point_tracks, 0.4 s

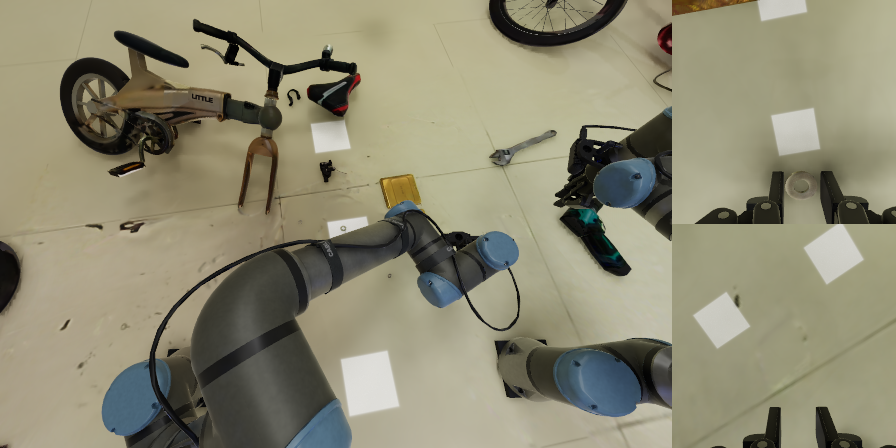R 607 -68 719, -1 37 93, 40 -85 35, 26. L 307 169 802, -1 37 93, 100 1 1, 27. Camera 817, 1 -37 -93
0: (603.1, 174.7, 0.608)
1: (560.3, 206.0, 0.711)
2: (562.1, 192.1, 0.727)
10: (455.3, 272.1, 0.691)
11: (446.0, 280.3, 0.802)
12: (430.5, 280.3, 0.802)

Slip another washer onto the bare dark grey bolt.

0: (603.1, 174.7, 0.608)
1: (560.3, 206.0, 0.711)
2: (562.1, 192.0, 0.727)
10: (455.3, 272.1, 0.691)
11: (444.9, 280.4, 0.802)
12: (431.5, 280.3, 0.802)
